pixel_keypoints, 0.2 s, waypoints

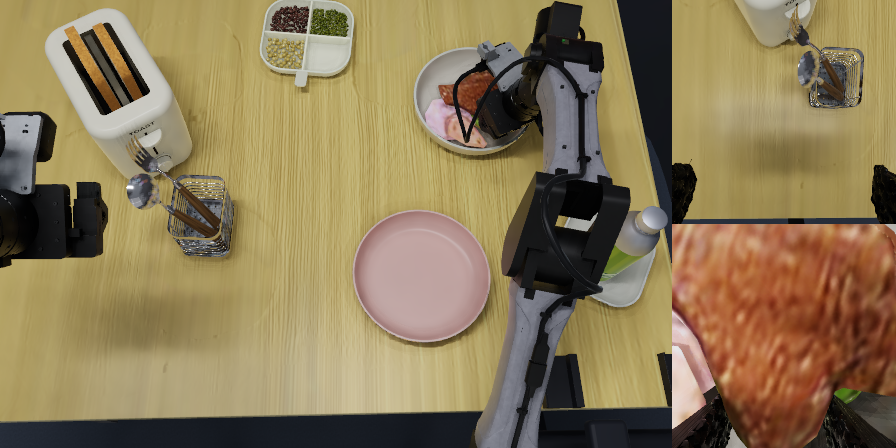R 261 -170 978, -13 10 99, 90 -41 16, 50. L -284 -9 609, 1 -9 100, 100 0 -1, 94. Camera 873, 0 -36 -93

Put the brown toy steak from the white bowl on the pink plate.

R695306492645351494678328493 L153503500
